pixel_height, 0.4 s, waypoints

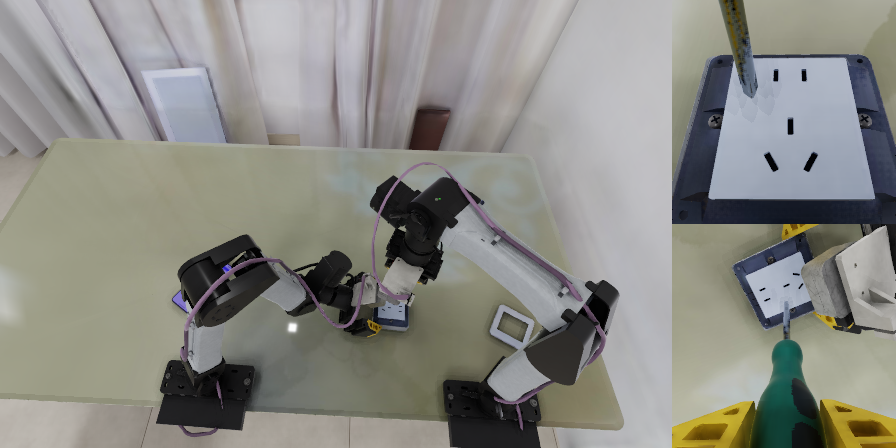R 142 676 316, -2 100 2, -89 -3 46, 28. L 102 871 308, 85 52 -9, -10 -2 -100, 86. Camera 895, 0 84 54, 100 0 0

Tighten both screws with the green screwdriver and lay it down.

R407271221502499500472 L377309023500500500495
